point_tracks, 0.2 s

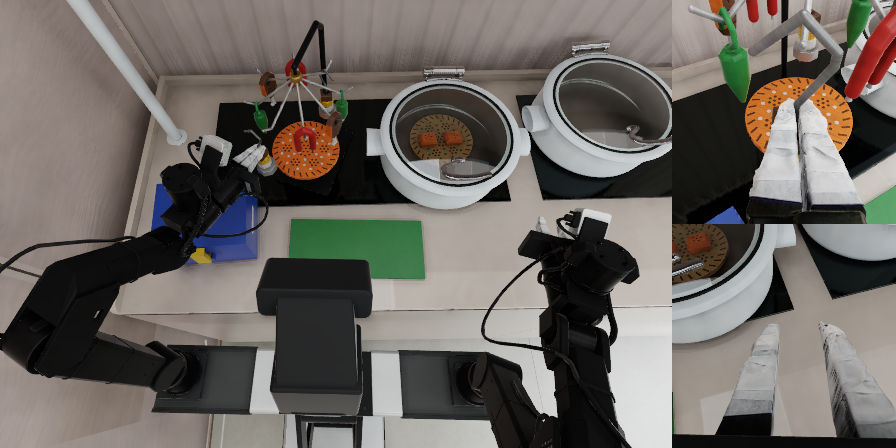R 389 -2 644, 27 -65 71, 96 26 -13, 28. L -152 -143 686, 48 -74 48, 87 44 -20, 4. Camera 844, -1 -37 -93
0: (562.8, 272.1, 0.559)
1: (537.2, 219.3, 0.647)
2: (564.5, 226.3, 0.641)
10: (217.6, 193.3, 0.629)
11: (262.6, 152.5, 0.684)
12: (252.2, 147.5, 0.689)

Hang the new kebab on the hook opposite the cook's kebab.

0: (562.9, 272.1, 0.559)
1: (537.4, 219.4, 0.648)
2: (564.6, 226.3, 0.642)
10: (226.1, 187.1, 0.642)
11: (268.7, 147.5, 0.698)
12: (260.2, 143.4, 0.702)
